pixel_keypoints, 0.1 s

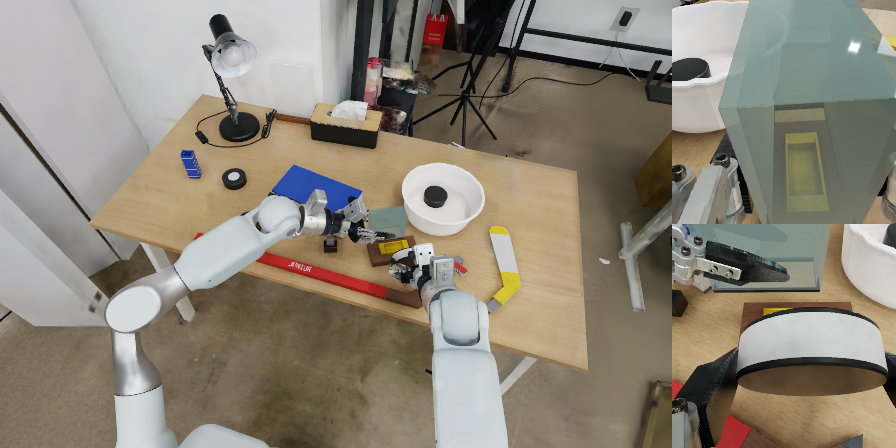R 175 82 987, -13 -28 95, 99 -14 10, 76. L 138 12 1042, 92 9 39, 18 78 -60, 42. Camera 952, 0 -61 -79

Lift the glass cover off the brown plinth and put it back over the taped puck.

R587579500560552501581547498 L504501491548512504546503479
